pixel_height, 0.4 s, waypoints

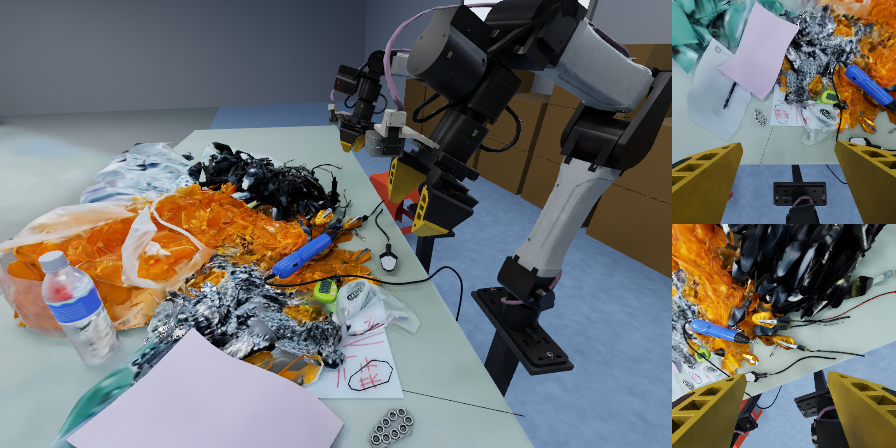R 47 259 935, -29 95 -12, 39 23 89, 80. L 97 191 383, -47 88 -7, -13 1 99, 94. Camera 503, 0 49 87, 100 1 0

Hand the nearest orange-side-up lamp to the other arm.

R357160207477547483492
